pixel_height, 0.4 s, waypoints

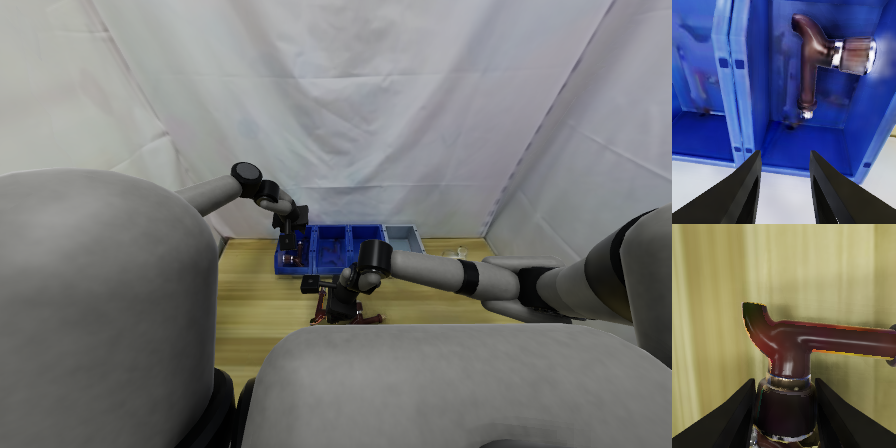R -15 558 200, -36 91 -20, 5 23 97, 37. L -125 487 434, 10 98 18, -99 11 -4, 30. Base. Camera 617, 0 72 69, 100 1 0

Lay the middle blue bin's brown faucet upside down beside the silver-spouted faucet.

R331316043500500500463 L297232127502501505499 B500500500
